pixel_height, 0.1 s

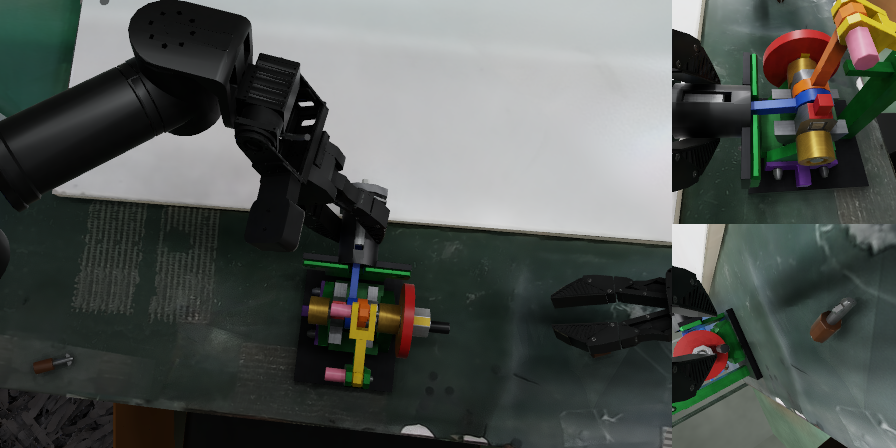R 282 831 41, -89 45 -5, -15 -40 -90, 36. L 29 828 147, 45 84 -31, -86 50 10, 50. Camera 893, 0 98 19, 100 0 0

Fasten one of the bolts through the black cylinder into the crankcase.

R586321065513490491499 L359233066499501500459
